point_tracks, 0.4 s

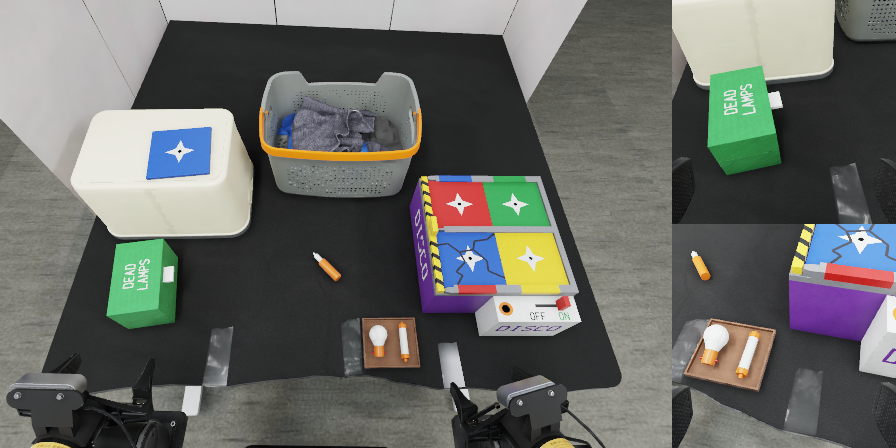R 238 252 620, -25 -34 91, 96 -18 19, 100. L -330 208 574, -2 -49 87, 99 9 7, 100. Camera 857, 2 -50 -87
0: (540.0, 447.1, 0.512)
1: (451.6, 392.2, 0.609)
2: (518.6, 372.5, 0.632)
10: (64.3, 445.8, 0.470)
11: (154.0, 367.8, 0.578)
12: (69.8, 362.6, 0.570)

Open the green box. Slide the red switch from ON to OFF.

0: (545.4, 425.9, 0.501)
1: (475.0, 370.6, 0.610)
2: (512.4, 361.6, 0.617)
10: (55.2, 426.0, 0.457)
11: (127.6, 352.8, 0.568)
12: (82.6, 352.0, 0.563)
